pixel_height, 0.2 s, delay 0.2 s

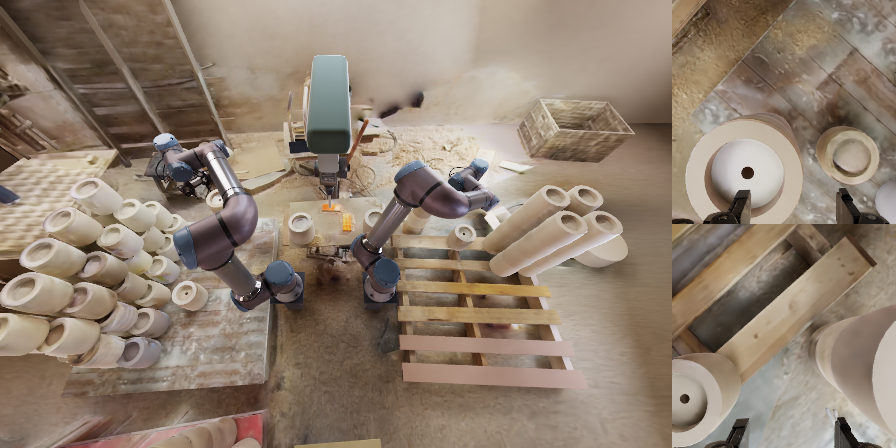R 664 1118 805, -1 100 0, -71 0 71, 61. L -635 925 726, 0 100 0, -71 0 -71, 62. Camera 1403, 0 86 52, 100 0 0

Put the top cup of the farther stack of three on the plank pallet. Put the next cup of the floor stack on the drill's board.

R441196329500500500501 L203193478500500500499
